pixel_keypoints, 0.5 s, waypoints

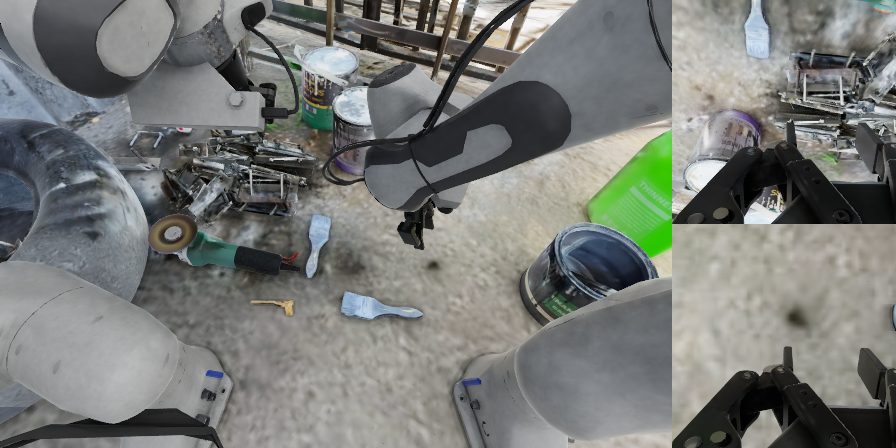R 184 24 682, 31 67 67, -49 72 -49, 54. L -146 -152 521, 4 28 96, -100 -6 6, 50. Camera 701, -1 -57 -82

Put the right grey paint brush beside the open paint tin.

R541562458564577473563633458 L246244477283318485325322493
